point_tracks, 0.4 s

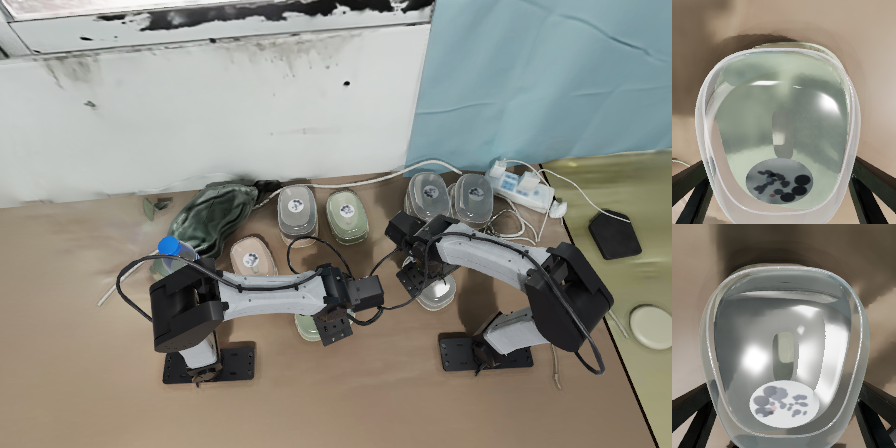R 222 124 966, 20 37 90, 83 -56 4, 93. L -26 200 931, -9 29 95, 39 89 -23, 93. Camera 973, -1 -46 -89
0: (429.9, 261.7, 0.858)
1: (410.1, 289.9, 0.964)
2: (449.1, 263.0, 0.969)
10: (328.2, 306.6, 0.816)
11: (334.0, 335.2, 0.917)
12: (315.1, 288.8, 0.944)

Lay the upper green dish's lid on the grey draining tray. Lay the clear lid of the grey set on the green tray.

0: (442.8, 254.7, 0.870)
1: (415.0, 285.6, 0.965)
2: (452.2, 264.3, 0.986)
10: (322.0, 292.5, 0.834)
11: (332.4, 328.9, 0.921)
12: (313.3, 287.3, 0.963)
